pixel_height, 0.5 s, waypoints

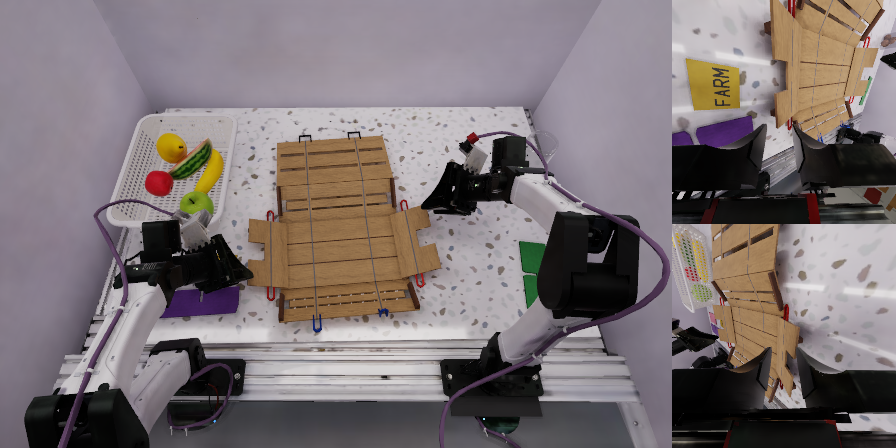R 225 757 483, -62 67 41, 77 63 14, 40. L -210 777 318, 47 73 50, 81 -58 8, 41. Camera 850, 0 87 50, 100 0 0

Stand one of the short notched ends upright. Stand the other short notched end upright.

R435212070493504492499 L244275059500500500499
